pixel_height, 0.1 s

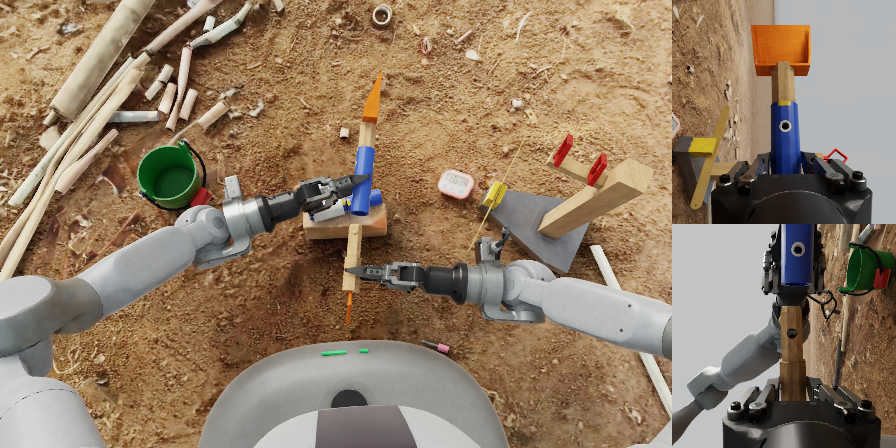R 27 962 173, -100 0 10, 0 100 2, 28. L 47 964 335, 95 0 32, 0 -100 0, 32. Camera 1255, 0 97 26, 100 0 0

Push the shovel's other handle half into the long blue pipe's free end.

R353268294498502500472 L363181291500500500468
